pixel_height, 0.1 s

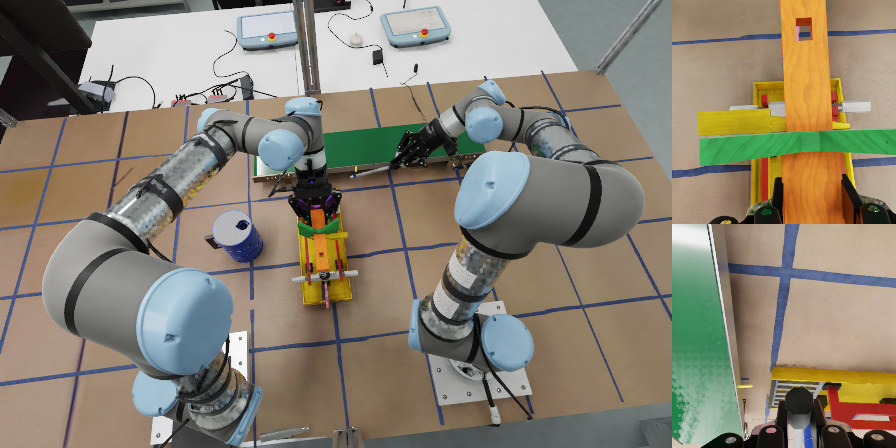R 167 874 608, -68 70 -19, 26 0 -96, 18. L -65 827 386, 6 86 -50, -99 0 -11, 39. Camera 1019, -2 91 42, 100 2 0

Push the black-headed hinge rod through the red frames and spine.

R391187131500513502483 L319223191500500500461
